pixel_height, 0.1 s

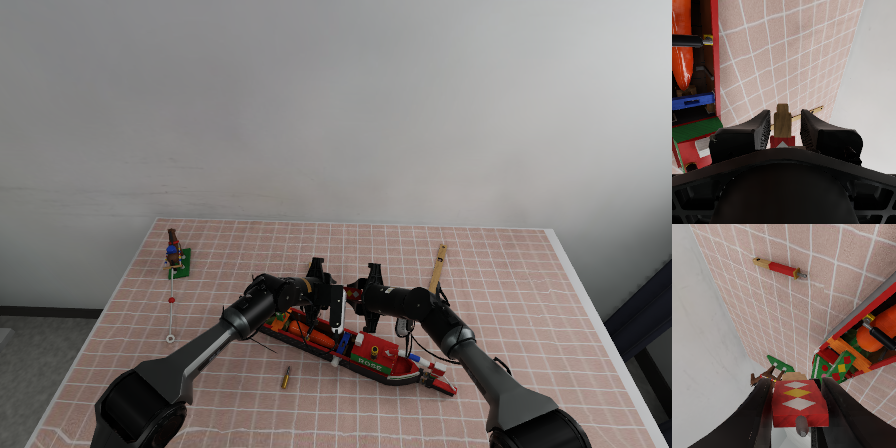R 37 692 461, -55 62 55, -9 61 -78, 25. L -16 707 480, 44 73 52, 9 -61 79, 29. Camera 890, 0 71 70, 100 0 0

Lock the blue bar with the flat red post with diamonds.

R353294197500500500475 L322290205500498500501
